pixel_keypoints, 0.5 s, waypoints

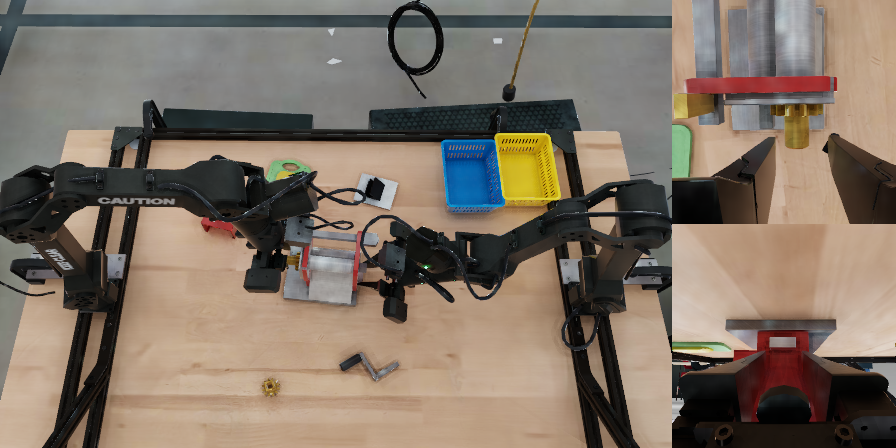R 54 96 1036, -80 15 58, -12 91 -40, 32. L -88 55 949, 26 43 86, -11 90 -42, 28. Camera 1028, -1 -41 -91

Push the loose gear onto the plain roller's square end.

R585566500530559499527594501 L412499419439571427444524430
